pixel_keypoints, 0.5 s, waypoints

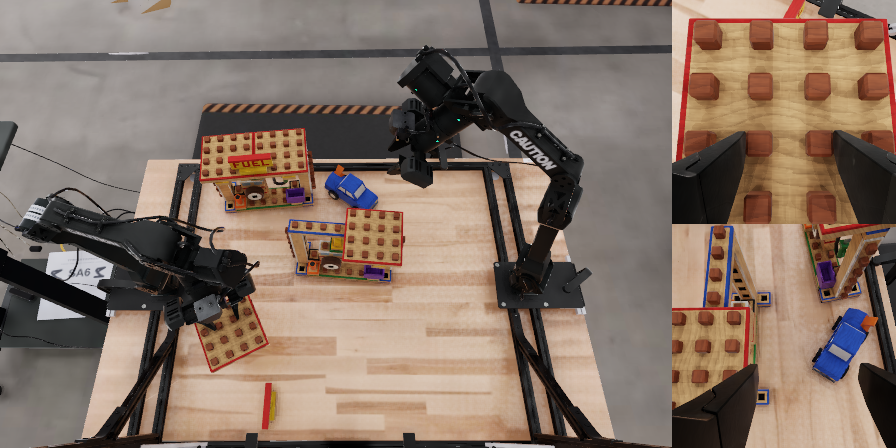R 117 -132 822, -53 33 78, 8 -90 43, 53. L -233 200 844, 24 77 59, -90 41 -16, 45. Camera 1050, -1 -42 -91

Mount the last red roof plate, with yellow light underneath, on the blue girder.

R600359500557424502557384498 L363558447384629453406606455
